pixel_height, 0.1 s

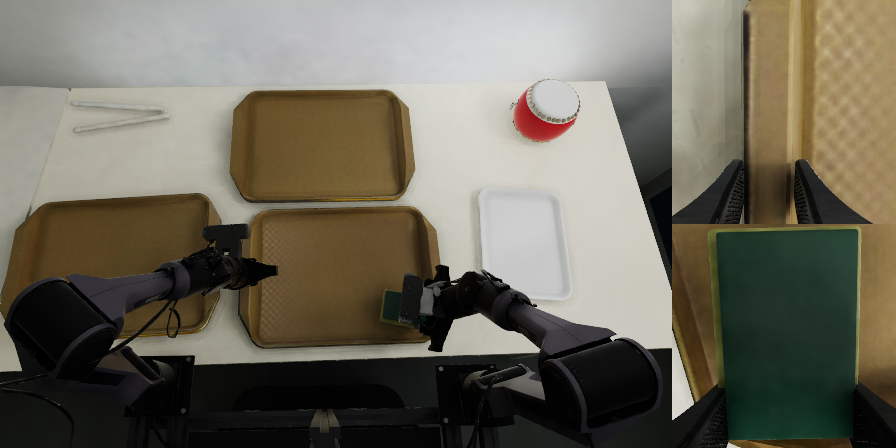R 200 895 156, -24 97 4, 17 0 99, 56. L -171 904 239, 8 96 26, 99 -10 4, 27. Camera 942, 2 93 36, 100 -2 0

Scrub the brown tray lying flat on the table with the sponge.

R435305071499518500458 L245272038500500500473
